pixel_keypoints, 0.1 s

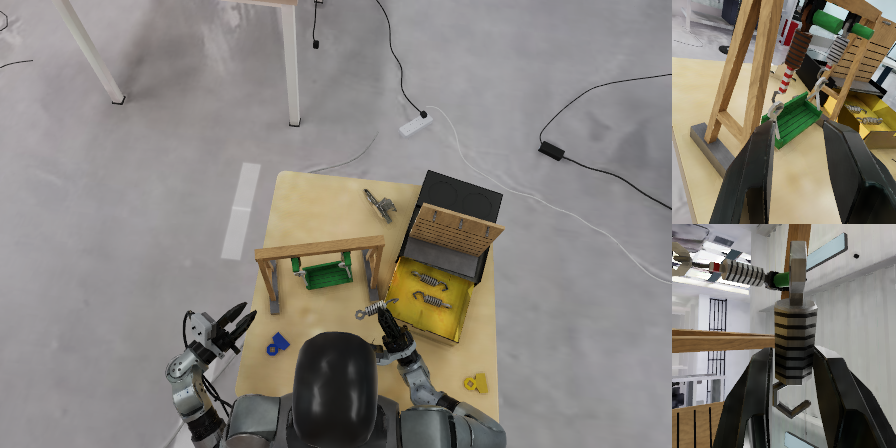R 98 185 926, -48 -87 -10, -2 13 -99, 20. L -188 186 913, 68 -65 35, 71 45 -54, 27. Camera 1073, 2 -42 -91

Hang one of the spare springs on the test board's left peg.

R570696500544624490545629511 L394673534444629508437613512
